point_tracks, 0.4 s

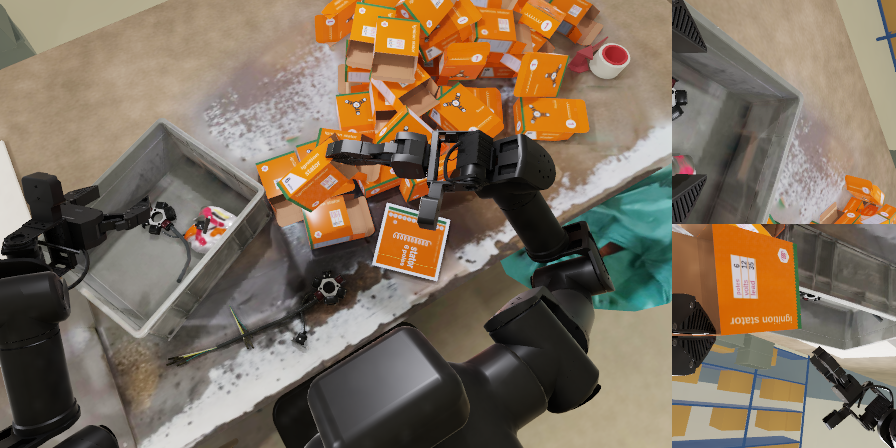R -5 -136 765, -93 -12 34, -30 -27 -91, 2. L -433 -64 841, 15 -47 87, 98 19 -7, 105. Camera 981, 0 -33 -94
0: (396.0, 155.7, 0.723)
1: (335.3, 154.3, 0.774)
2: (331.7, 149.4, 0.755)
10: (87.5, 219.9, 0.736)
11: (155.7, 198.9, 0.836)
12: (98.9, 187.9, 0.845)

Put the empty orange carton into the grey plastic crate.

0: (396.0, 155.8, 0.723)
1: (335.1, 154.2, 0.774)
2: (331.9, 149.6, 0.755)
10: (92.8, 220.4, 0.734)
11: (157.4, 199.2, 0.833)
12: (110.7, 188.5, 0.843)
